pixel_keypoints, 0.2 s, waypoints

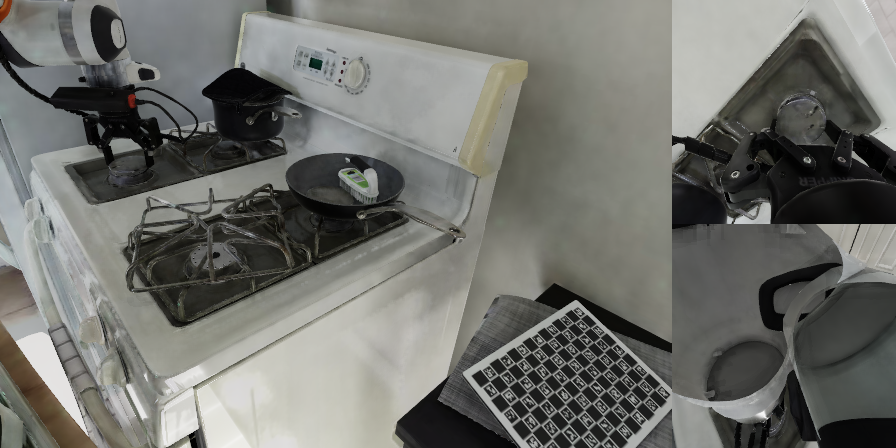R -438 -126 914, -2 86 51, -100 -6 6, 84. Camera 403, 4 -85 -53

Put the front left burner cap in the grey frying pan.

R289299456322390460283385461
